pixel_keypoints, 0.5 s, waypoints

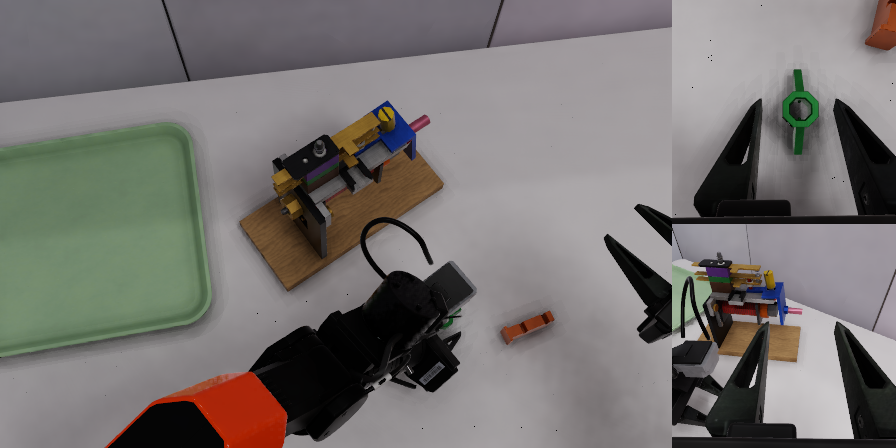R 260 8 701, -68 -69 27, 74 -63 24, 40. L 116 116 911, 57 -14 81, 60 74 -30, 43. Camera 912, 0 -36 -93

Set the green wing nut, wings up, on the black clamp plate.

R881660500768548500815481501 L547690499607658506596637492
